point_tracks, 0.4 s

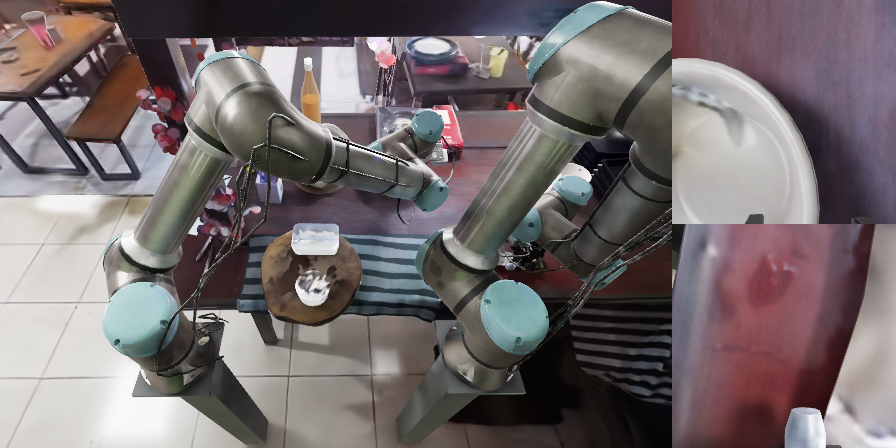R 524 118 1019, -1 63 77, -19 -76 62, 20. L 214 -131 1109, 0 33 94, 1 94 -33, 45. Camera 901, 0 -63 -78
0: (535.6, 239.8, 0.926)
1: (520.8, 270.5, 1.006)
2: (513.7, 259.0, 1.031)
10: (412.0, 163.7, 0.996)
11: (404.9, 191.9, 1.099)
12: (403.3, 173.1, 1.120)

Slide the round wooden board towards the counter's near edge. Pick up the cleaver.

0: (533.0, 244.0, 0.938)
1: (522.0, 279.6, 1.007)
2: (508.3, 256.8, 1.056)
10: (412.0, 163.7, 0.996)
11: (404.9, 191.8, 1.099)
12: (403.4, 173.2, 1.120)
